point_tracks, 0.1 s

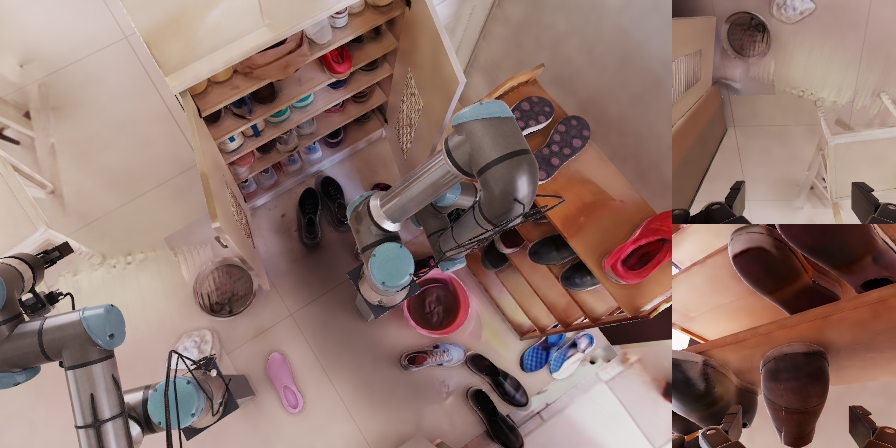R 542 -59 1401, 87 9 48, -7 -95 30, 87. L -620 76 1017, -24 -12 96, -86 49 -16, 87. Camera 1979, 0 -30 -95
0: (492.1, 199.4, 1.343)
1: (524.9, 221.2, 1.385)
2: (517.9, 187.0, 1.417)
10: (22.2, 272.0, 0.902)
11: (19.9, 272.6, 1.009)
12: (67.9, 247.5, 1.026)

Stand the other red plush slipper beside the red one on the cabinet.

0: (496.3, 201.8, 1.338)
1: (528.4, 224.1, 1.381)
2: (520.9, 189.7, 1.416)
10: (22.2, 272.0, 0.902)
11: (19.8, 272.6, 1.009)
12: (68.0, 247.5, 1.026)
